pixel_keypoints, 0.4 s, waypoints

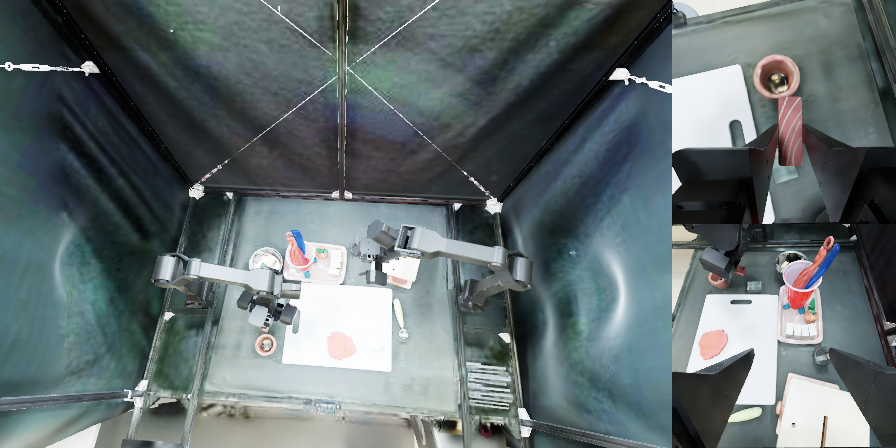R 82 113 1082, -56 31 77, 6 -91 41, 85. L -223 312 1148, -11 72 69, -95 -28 15, 23. Camera 1245, -2 -40 -92

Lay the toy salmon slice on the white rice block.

R552540500526581498527528502 L461616485463645487469644493
